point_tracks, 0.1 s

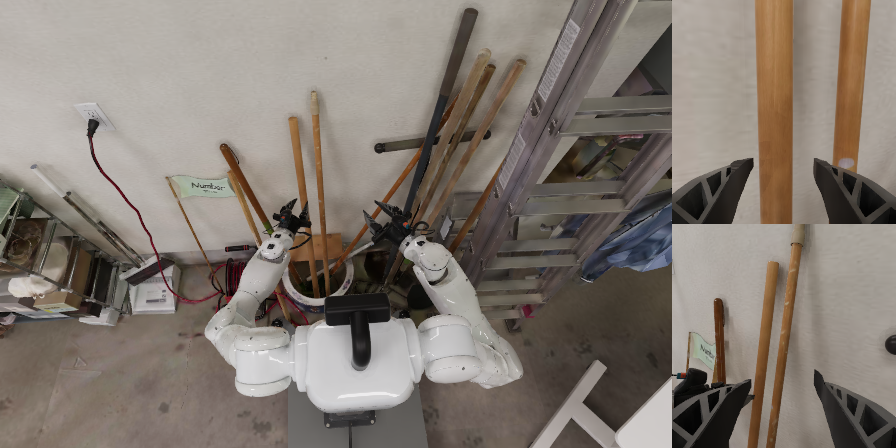R 115 -42 1150, -62 -62 48, 78 -55 30, 49. L -134 -77 1408, 32 -74 59, 95 23 -24, 45. Camera 2003, -1 -49 -87
0: (400.5, 235.0, 1.092)
1: (364.7, 216.6, 1.140)
2: (381.5, 204.5, 1.160)
10: (288.1, 227.2, 1.337)
11: (308.6, 205.5, 1.400)
12: (292.9, 201.9, 1.416)

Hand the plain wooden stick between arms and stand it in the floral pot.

0: (400.5, 235.0, 1.092)
1: (364.7, 216.7, 1.140)
2: (381.5, 204.5, 1.160)
10: (286.6, 229.5, 1.333)
11: (307.3, 207.8, 1.396)
12: (291.4, 204.1, 1.412)
